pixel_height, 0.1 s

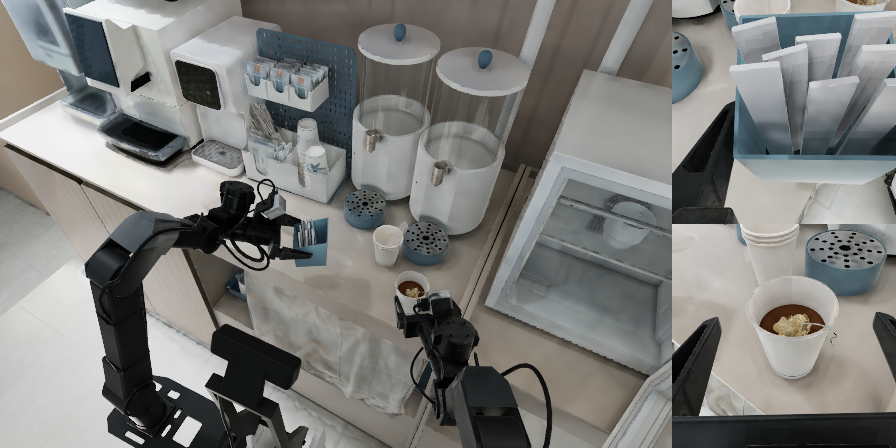R 172 771 500, -14 18 97, 99 0 15, 96. L -74 733 630, 94 34 7, 7 -1 -100, 80. Camera 880, -1 73 68, 100 1 0

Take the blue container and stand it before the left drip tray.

R418297109501500501499 L292234113500465500493
